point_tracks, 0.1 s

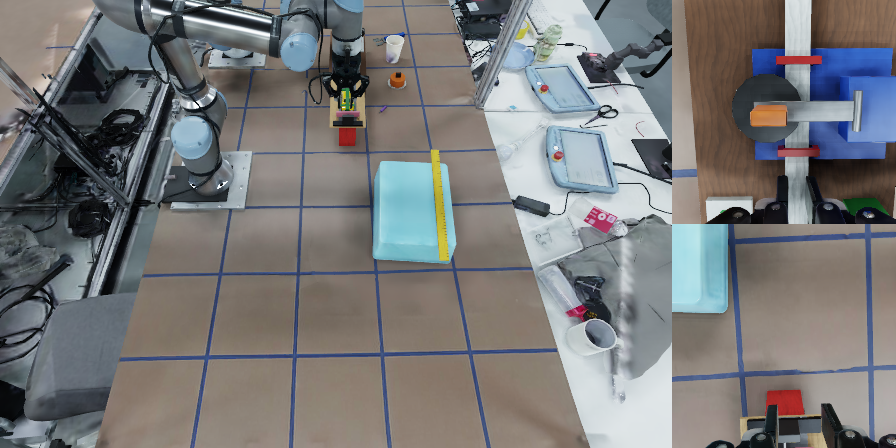R 28 -367 1057, 1 53 85, -100 0 1, 33. L 49 -719 1425, 1 47 88, -100 -2 2, 15. Camera 997, -1 -49 -87
0: (345.9, 67.8, 0.955)
1: (353.9, 103.7, 1.057)
2: (336.5, 103.7, 1.057)
10: (348.6, 20.4, 1.319)
11: (343.7, 49.2, 1.426)
12: (352.1, 49.3, 1.425)

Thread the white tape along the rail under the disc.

0: (345.9, 67.8, 0.955)
1: (353.8, 103.7, 1.057)
2: (336.6, 103.6, 1.057)
10: (348.5, 21.7, 1.317)
11: (345.2, 50.5, 1.423)
12: (350.2, 50.5, 1.423)
